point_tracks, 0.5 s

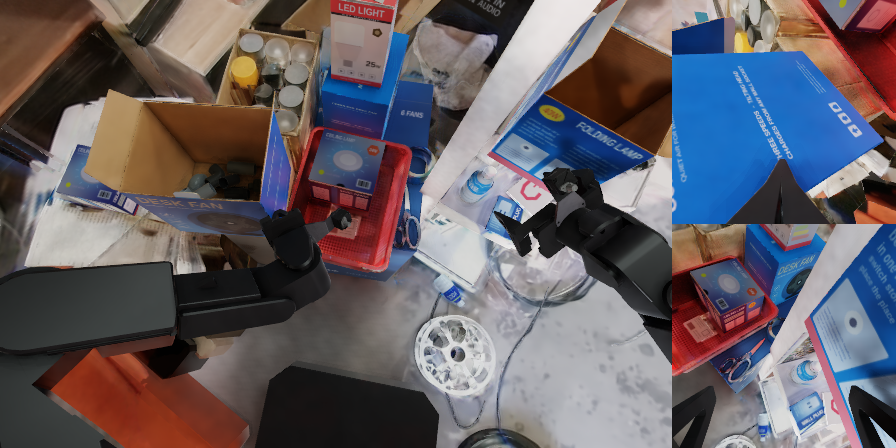R 304 -42 580, -32 -49 81, 78 -63 -7, 96. L -105 -18 661, -36 -54 76, 25 73 64, 0. Camera 976, 0 -28 -96
0: (591.7, 236.1, 0.482)
1: (495.9, 220.2, 0.584)
2: (554.4, 174.8, 0.576)
10: (297.4, 253.7, 0.570)
11: (280.9, 218.4, 0.668)
12: (277.0, 210.2, 0.655)

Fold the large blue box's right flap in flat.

0: (573.4, 222.2, 0.532)
1: (487.2, 208.6, 0.633)
2: (543.8, 164.9, 0.622)
10: (301.5, 265.7, 0.487)
11: (298.8, 219.5, 0.588)
12: (296.6, 209.6, 0.576)
